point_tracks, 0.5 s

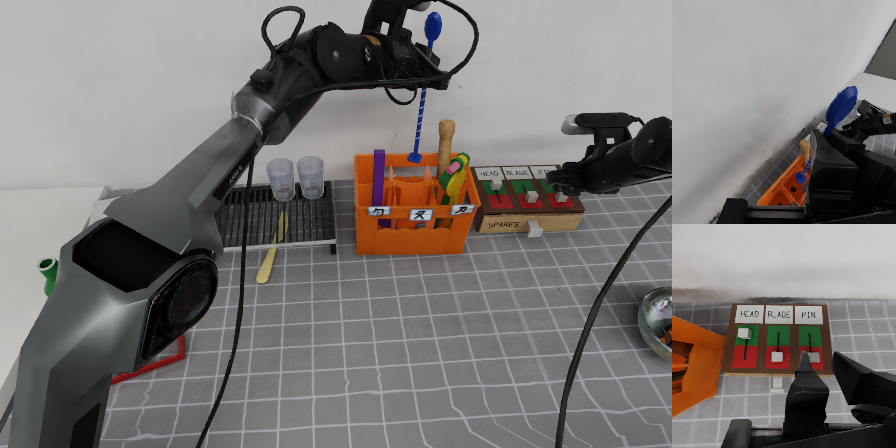R 407 -68 696, 2 11 99, 100 -2 -2, 34. L 126 -221 554, 69 -25 69, 69 53 -50, 6. Camera 589, -3 -66 -75
0: (618.1, 166.8, 0.577)
1: (555.6, 184.9, 0.697)
2: (587.1, 184.2, 0.696)
10: (373.5, 60.5, 0.472)
11: (435.5, 66.6, 0.548)
12: (420.1, 60.2, 0.561)

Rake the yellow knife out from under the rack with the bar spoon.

0: (618.1, 166.8, 0.577)
1: (555.6, 184.9, 0.697)
2: (587.0, 184.2, 0.696)
10: (373.9, 94.4, 0.504)
11: (430.2, 95.3, 0.582)
12: (419.3, 90.1, 0.592)
